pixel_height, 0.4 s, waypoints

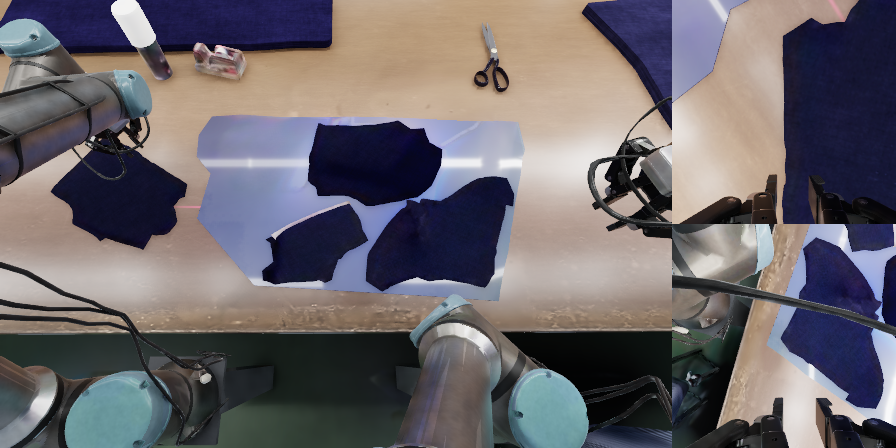R 391 421 188, 0 100 0, -29 0 96, 30. L -513 699 491, 0 100 0, -55 0 -83, 30. Camera 756, 0 93 38, 100 0 0

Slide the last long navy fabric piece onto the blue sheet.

R613213335500500500499 L142157014500500500501
